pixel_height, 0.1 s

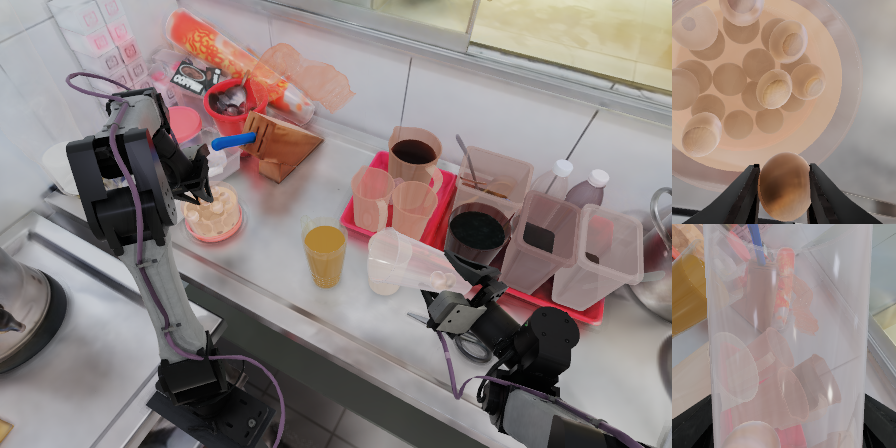R 165 560 331, -59 1 81, 44 -83 33, 68. L -287 654 571, 27 96 3, 96 -27 2, 23. Camera 767, 0 79 61, 100 0 0

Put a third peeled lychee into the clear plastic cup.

R438273207500500500498 L193204137505509497497
